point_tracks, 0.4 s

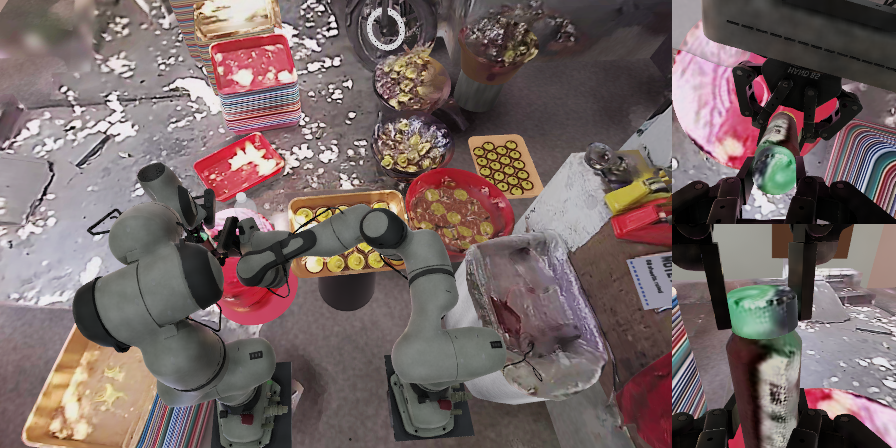R -441 77 1323, -90 4 44, 19 -87 46, 46. L -438 35 1244, 5 48 88, 12 87 -48, 38. Camera 1715, 0 -51 -86
0: (235.2, 246.1, 1.271)
1: (204.5, 255.1, 1.308)
2: (211.1, 238.0, 1.339)
10: (186.2, 216.6, 1.139)
11: (200.2, 242.8, 1.230)
12: (201.1, 227.0, 1.258)

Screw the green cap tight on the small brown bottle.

0: (235.5, 246.1, 1.272)
1: (203.7, 258.3, 1.304)
2: (212.6, 235.1, 1.346)
10: (186.4, 216.9, 1.140)
11: (200.3, 245.6, 1.228)
12: (201.4, 224.8, 1.264)
